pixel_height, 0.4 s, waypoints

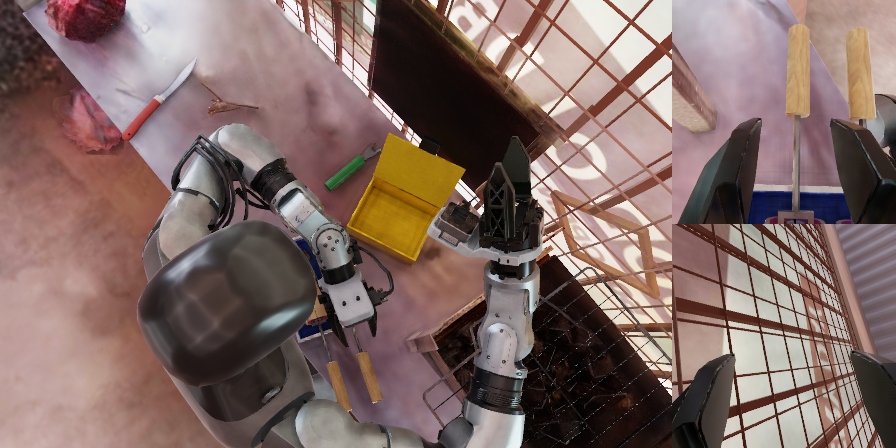R 174 460 186, -20 -66 72, -47 -58 -67, 64. L 34 777 22, 27 54 -80, -95 -1 -33, 39. Camera 867, 0 97 25, 100 0 0

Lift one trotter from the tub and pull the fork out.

R480140382491491461501 L358335090500500500499
